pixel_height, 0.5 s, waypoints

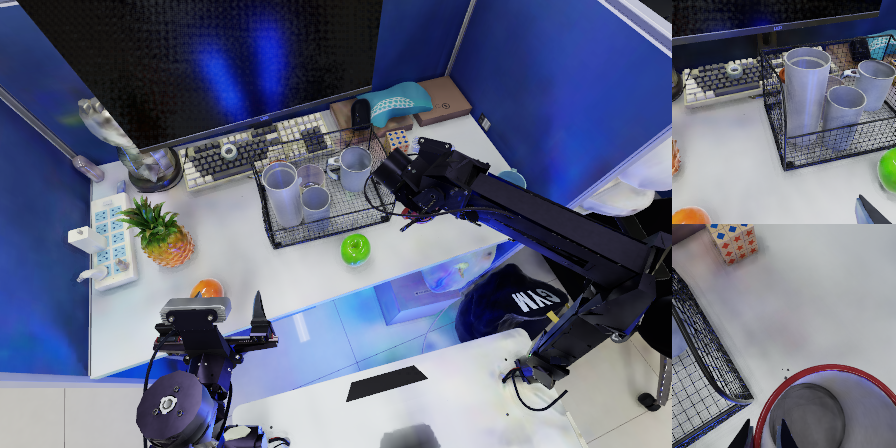R 175 572 381, 19 76 63, 96 0 -30, 10. L -167 496 123, -2 31 95, 100 -1 3, 87. Camera 773, 0 89 46, 100 0 0

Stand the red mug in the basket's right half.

R377185241500487499490 L228298277500500500501
